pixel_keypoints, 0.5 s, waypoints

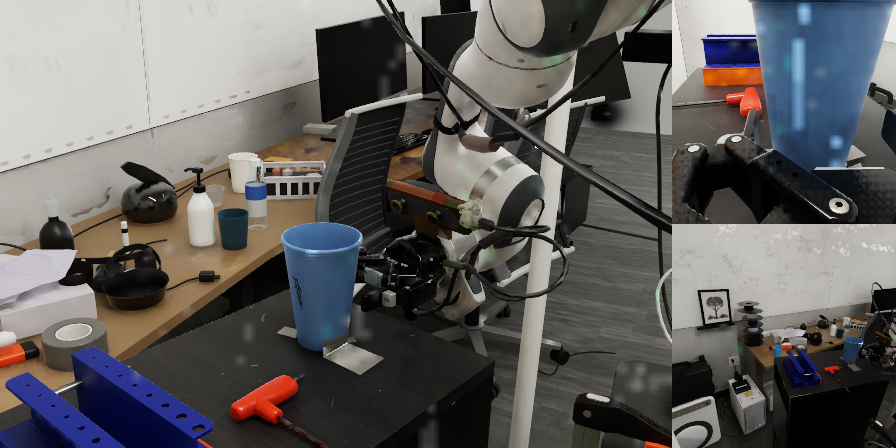R 0 81 861, -75 21 -63, -66 -25 71, 88. Camera 674, 0 -94 -34

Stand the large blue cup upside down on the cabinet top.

R561569480508622496471595465
